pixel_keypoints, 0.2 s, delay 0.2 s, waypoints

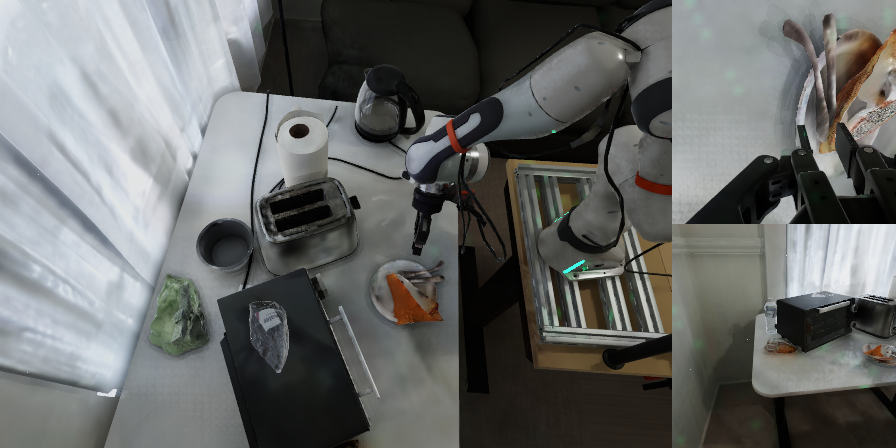R 211 63 1123, -12 89 44, -16 42 -90, 24. Camera 1099, 1 -45 -89

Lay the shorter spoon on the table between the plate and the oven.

R597502452593544477594560488
